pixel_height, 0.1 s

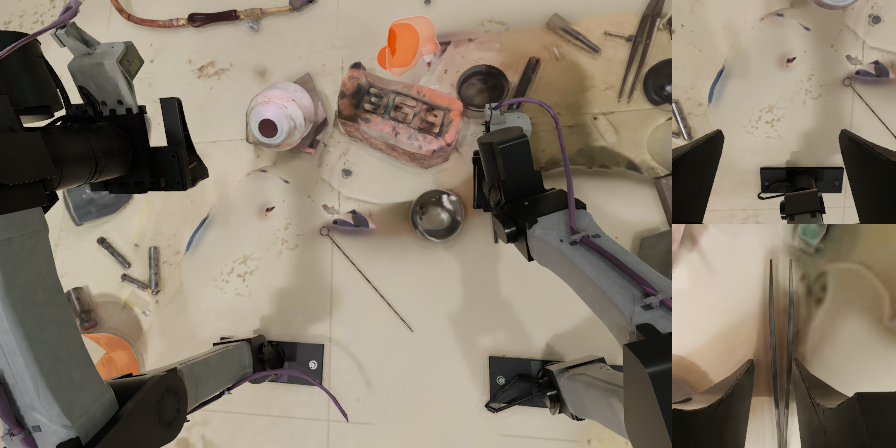R 136 714 218, 0 81 59, 100 0 0, 29. L -314 424 181, 3 87 49, 100 0 -6, 87. Camera 732, -20 96 22, 98 21 0

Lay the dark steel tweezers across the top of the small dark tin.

R491196000492498498471
